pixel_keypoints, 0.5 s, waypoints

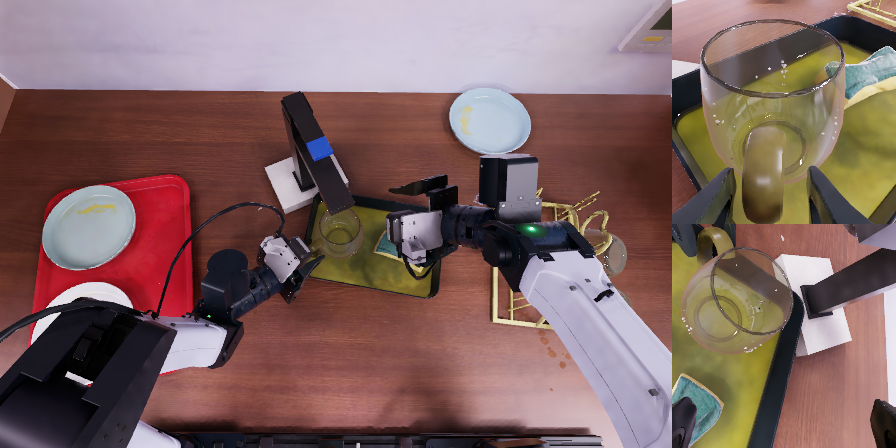R 103 -13 588, -67 -14 73, -10 -96 -27, 81. L -44 52 670, 73 -43 54, 63 73 -27, 36. Camera 707, 0 -36 -93

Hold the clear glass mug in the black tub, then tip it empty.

R641517513581563510591479583 L423591500487560499467523501
